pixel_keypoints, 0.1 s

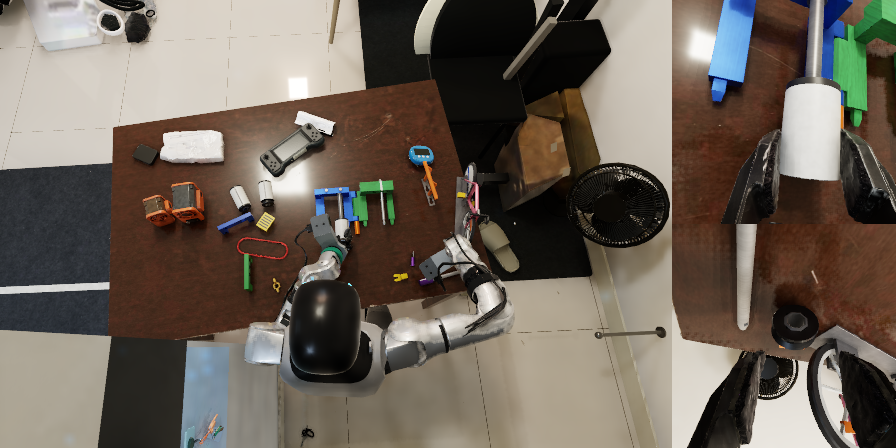R 347 81 1041, 34 14 93, -43 -86 29, 50. L 17 26 1078, 23 -51 83, 92 -18 -36, 40. Camera 1078, -1 -31 -95

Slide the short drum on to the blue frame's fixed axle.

R621538500629558501617529499 L496546502513508503498513500
